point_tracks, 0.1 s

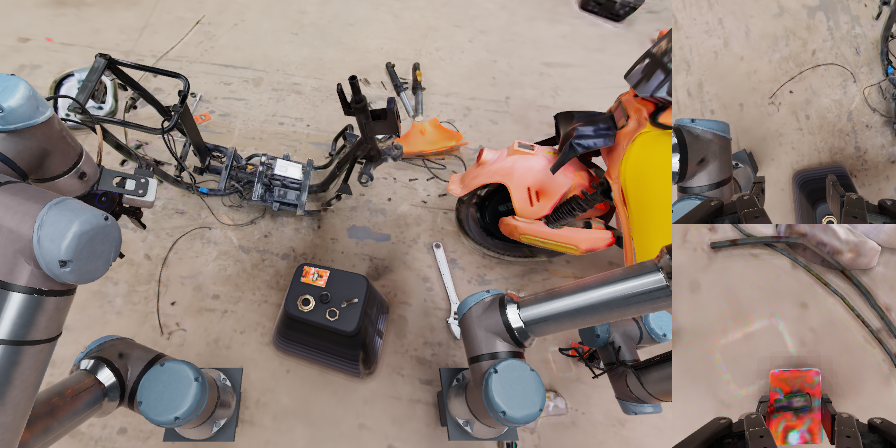R 759 393 1140, -1 51 86, 37 -80 48, 48. L -370 26 664, -2 52 86, 40 -78 48, 57. Camera 1201, 2 -51 -86
0: (608.8, 343.0, 1.037)
1: (583.0, 363.0, 1.124)
2: (584.1, 341.8, 1.156)
10: (91.9, 200.3, 0.561)
11: (142.6, 221.8, 0.683)
12: (113.9, 256.4, 0.646)

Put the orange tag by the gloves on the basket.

0: (612.3, 341.6, 1.023)
1: (586.3, 355.5, 1.119)
2: (586.7, 346.7, 1.133)
10: (91.9, 200.2, 0.561)
11: (142.6, 221.6, 0.683)
12: (113.8, 256.4, 0.646)
